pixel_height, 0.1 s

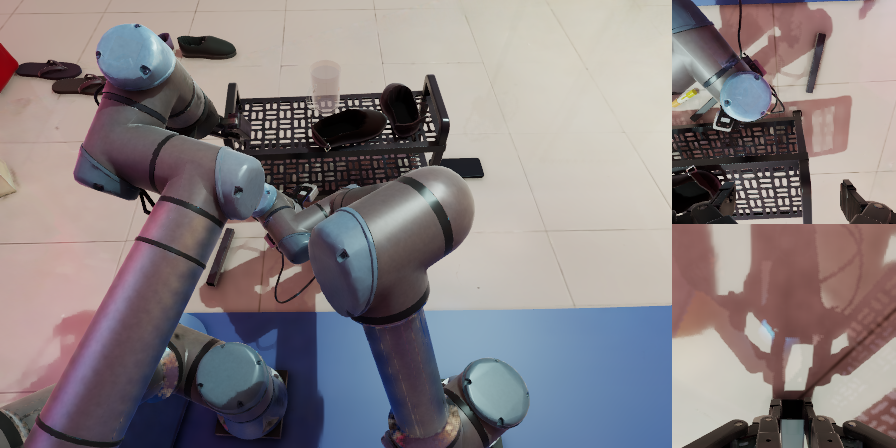R -42 965 623, 41 87 28, -59 2 80, 22. L -224 550 566, 3 88 48, -100 1 4, 87. Camera 985, 0 83 56, 100 0 0

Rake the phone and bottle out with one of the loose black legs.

R320233021501499501478 L217139435
